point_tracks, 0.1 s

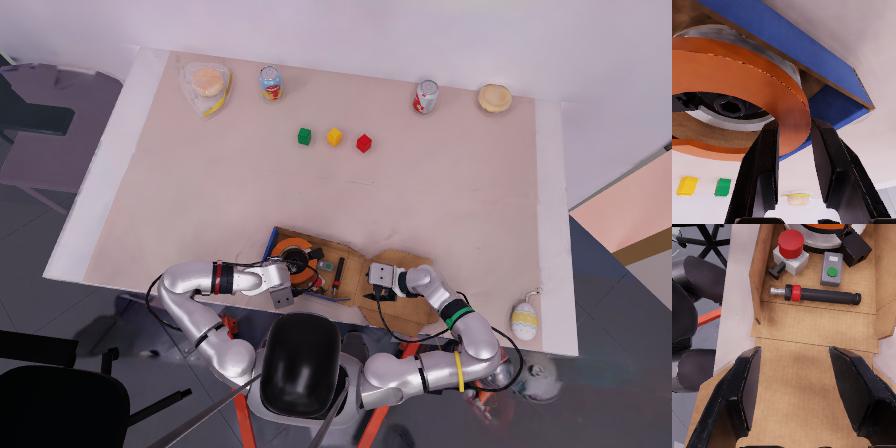R 81 154 1005, -71 17 68, 12 -92 37, 50. L -155 109 1027, -13 2 99, -95 28 -13, 21. Camera 1057, 2 -36 -93
0: (408.3, 281.7, 0.924)
1: (366.9, 299.3, 0.992)
2: (369.5, 271.9, 1.018)
10: (274.6, 271.4, 0.908)
11: (267.5, 269.1, 1.024)
12: (283.3, 264.3, 1.030)

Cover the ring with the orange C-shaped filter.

0: (408.3, 281.7, 0.924)
1: (366.9, 299.2, 0.992)
2: (369.5, 271.9, 1.018)
10: (274.9, 272.5, 0.916)
11: (271.7, 268.6, 1.034)
12: (279.2, 266.3, 1.036)
